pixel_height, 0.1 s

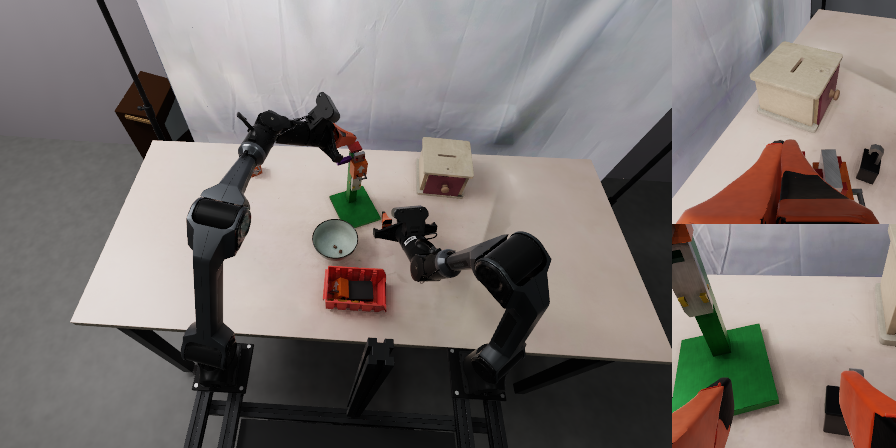R 181 825 564, -17 40 90, 99 6 16, 62. L 49 670 693, 84 43 32, 35 1 -93, 0. Camera 943, 2 84 54, 100 -2 0

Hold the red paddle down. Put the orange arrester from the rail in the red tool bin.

R386204151508490501501 L352139264501499499500
